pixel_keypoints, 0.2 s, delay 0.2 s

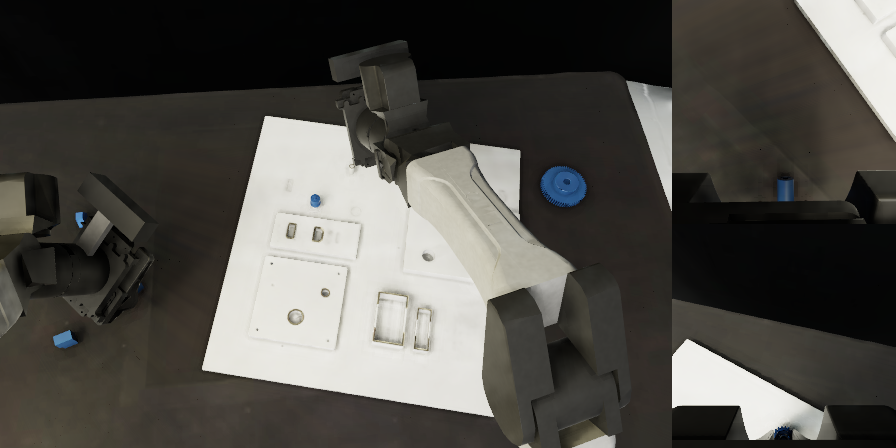R 40 -115 830, -24 -35 90, 95 -29 14, 15. L -278 91 745, 30 6 95, 75 60 -27, 35. Camera 735, 1 -42 -91

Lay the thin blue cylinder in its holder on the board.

R557404480513380481544366484 L211610486290610494278592482
